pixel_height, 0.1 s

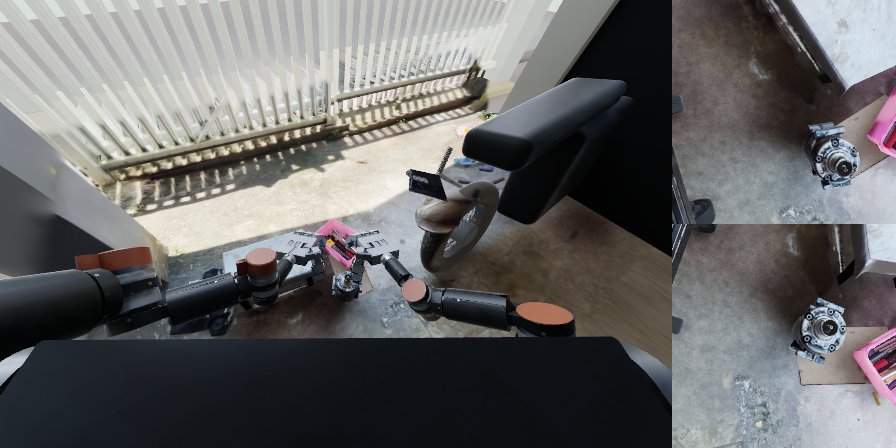R 92 781 392, -5 94 -33, -26 -33 -91, 141, tips -101 -33 150, -164 -200 127, -135 -219 125, -105 -236 123. L -77 780 390, 2 95 -32, -27 32 91, 144, tips -105 36 147, -157 205 127, -127 222 126, -94 233 128. Base. Camera 1322, 0 79 61, 100 0 0

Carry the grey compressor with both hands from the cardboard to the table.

R360268540500500500501t500500500m500500500r499499499 L315268541500500500501t500499500i500500500m500500500r500500500 B510499497
